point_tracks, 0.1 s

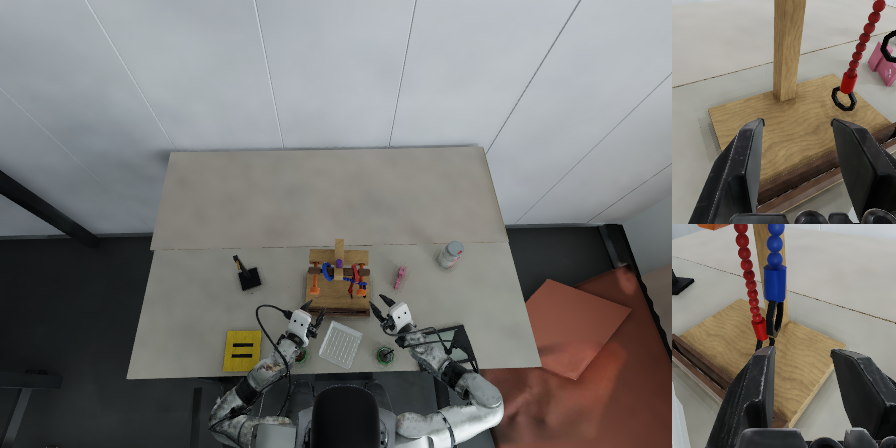R 115 218 1001, -57 -59 57, 81 -50 29, 32. L -52 231 997, 46 -62 63, 88 41 -23, 37. Camera 1104, 1 -44 -90
0: (406.5, 334.4, 0.933)
1: (370.0, 307.0, 0.994)
2: (384.3, 296.5, 1.009)
10: (294.5, 342.8, 0.922)
11: (326.3, 311.7, 0.991)
12: (308.6, 302.2, 1.004)

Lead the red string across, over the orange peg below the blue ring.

0: (417.4, 336.4, 0.951)
1: (378.3, 312.5, 1.007)
2: (391.1, 300.6, 1.024)
10: (309.4, 339.0, 0.937)
11: (340.7, 309.8, 1.006)
12: (323.1, 299.6, 1.019)
